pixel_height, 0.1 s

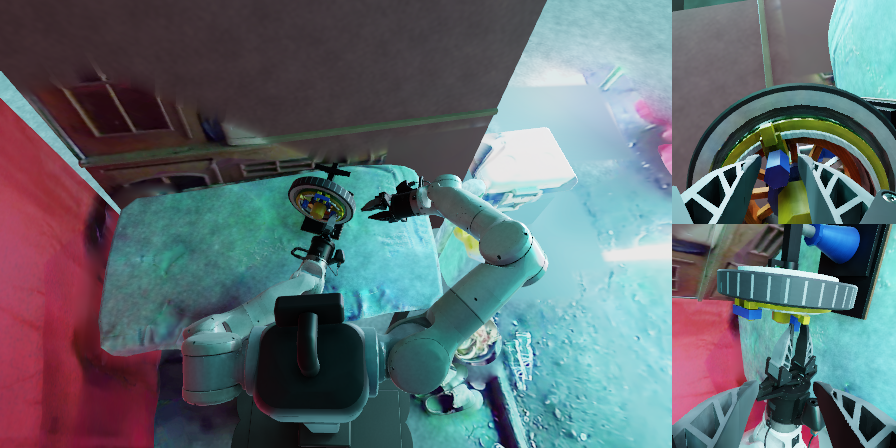R 100 1041 638, -82 56 14, 56 83 -6, 45. L -9 1143 681, 32 2 95, -15 99 2, 29. Camera 1320, 0 86 50, 100 0 0

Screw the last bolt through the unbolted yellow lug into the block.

R368214279500500500501 L332219178490499467501
